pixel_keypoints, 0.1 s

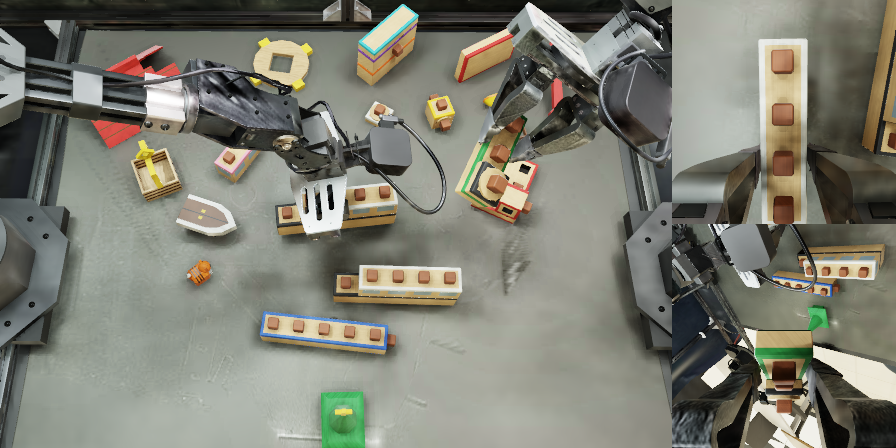R 155 -76 608, -59 60 54, 81 46 37, 31. L -3 -27 853, 26 34 90, 11 92 -38, 31. Camera 839, 0 -38 -92

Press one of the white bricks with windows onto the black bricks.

R770237500658371510673388490 L470413502498480508497460495
